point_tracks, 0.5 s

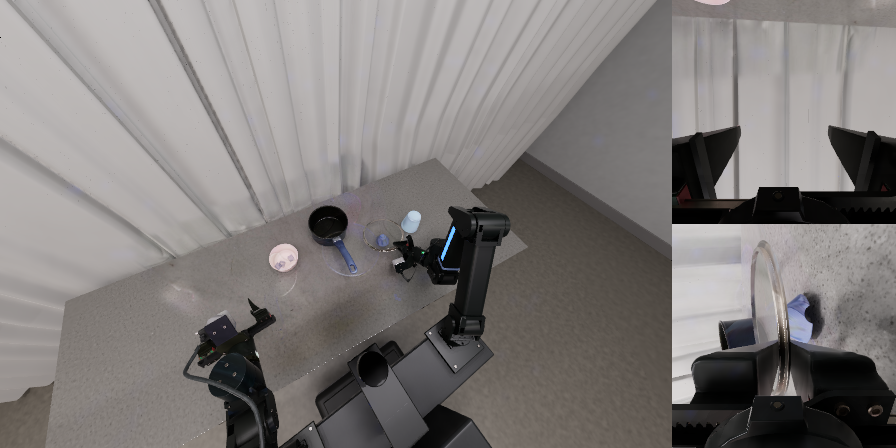R 245 82 901, -59 -32 74, 32 75 58, 6. L -252 216 542, -50 -52 70, -85 45 -27, 85. Camera 884, 0 -52 -85
0: (421.9, 256.6, 0.812)
1: (395.5, 241.8, 0.893)
2: (396.5, 246.3, 0.909)
10: (243.3, 358.4, 0.458)
11: (211.9, 324.6, 0.528)
12: (253.7, 300.6, 0.556)

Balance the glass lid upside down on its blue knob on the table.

0: (420.2, 258.3, 0.822)
1: (393.4, 244.2, 0.900)
2: (394.2, 247.4, 0.912)
10: (244.3, 358.4, 0.460)
11: (213.4, 324.6, 0.531)
12: (255.0, 301.0, 0.559)
